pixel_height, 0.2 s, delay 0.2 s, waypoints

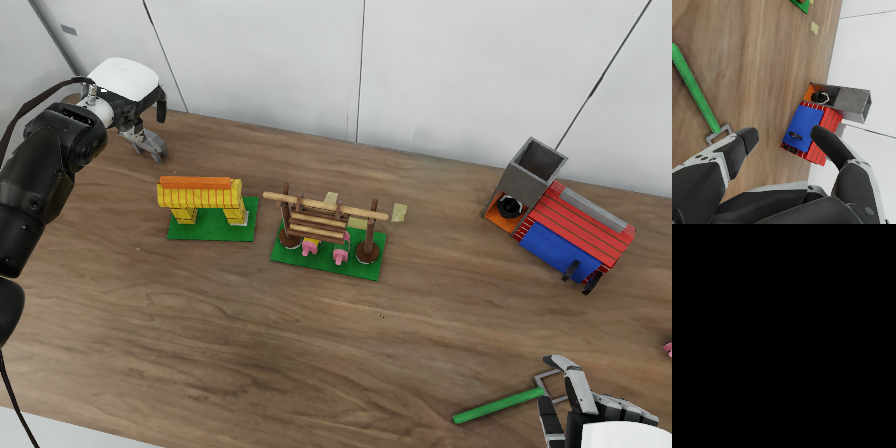R 247 591 108, -3 65 76, -1 -76 65, 44, tips -10 123 180, -8 188 174, -12 129 110, -34 125 105, -51 127 109. L -320 666 551, 0 100 -1, 48 1 88, 35, tips 54 128 170, 50 185 164, 41 132 105, 62 129 97, 78 128 96. Camera 764, 0 88 48, 100 0 0

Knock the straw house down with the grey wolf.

R548384173500499499506t500501500i500498500 L153134077500500500507t500502500i500499500m500500500r500500500l500500500
